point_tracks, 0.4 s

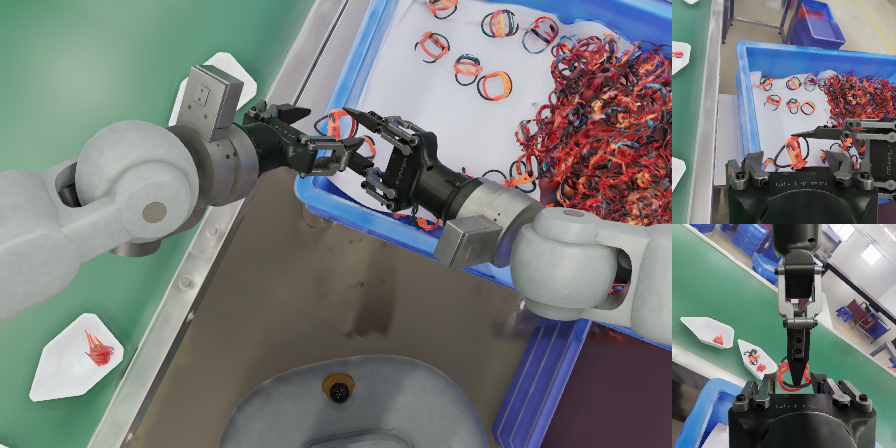R 9 -107 858, -69 -51 52, 28 -85 -45, 40. L -3 -110 849, 54 -26 80, 79 48 -38, 75. Camera 1055, 0 -16 -99
0: (423.2, 179.9, 0.795)
1: (336.6, 153.2, 0.872)
2: (351.7, 105.1, 0.844)
10: (267.9, 145.3, 0.753)
11: (367.9, 144.5, 0.831)
12: (300.4, 108.2, 0.867)

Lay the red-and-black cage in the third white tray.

0: (423.0, 180.0, 0.795)
1: (341.4, 137.6, 0.863)
2: (346.4, 121.6, 0.854)
10: (276.5, 143.8, 0.767)
11: (374.2, 143.7, 0.845)
12: (307.9, 108.3, 0.881)
